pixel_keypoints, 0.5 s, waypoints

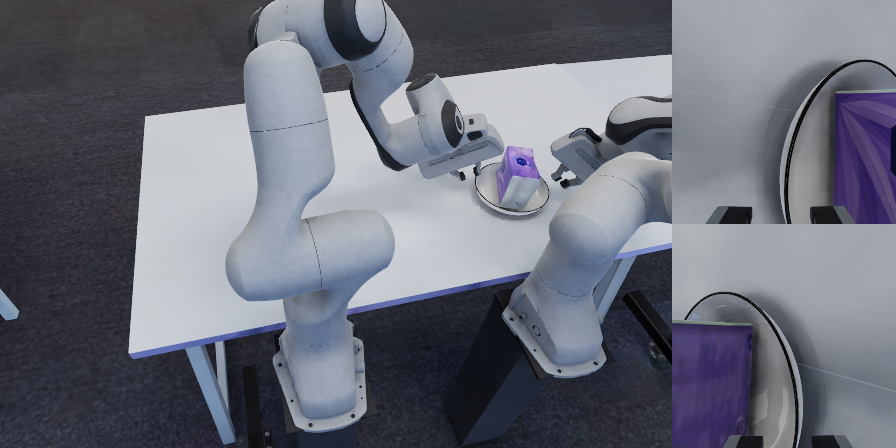R 547 -107 1112, -59 47 66, 80 47 38, 22. L 330 -125 1137, 53 63 57, 83 -27 -48, 26. Camera 827, 0 -67 -75

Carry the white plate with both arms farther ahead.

R772395504719430503731445505 L612372499642418498622429501
